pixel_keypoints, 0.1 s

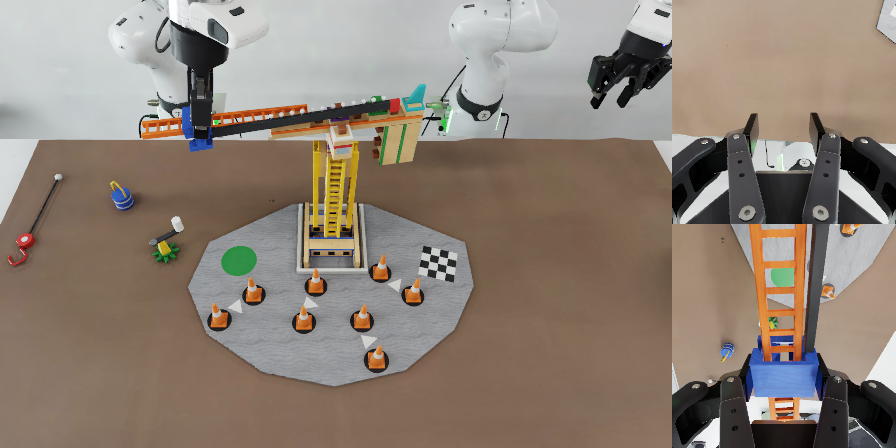R -208 -157 734, -21 64 74, 18 77 -61, 53. L 512 -230 899, -4 59 81, -99 6 -9, 50. Camera 890, 3 -59 -81

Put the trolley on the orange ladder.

R374239503371332486372354520 L806233500755319500787317500
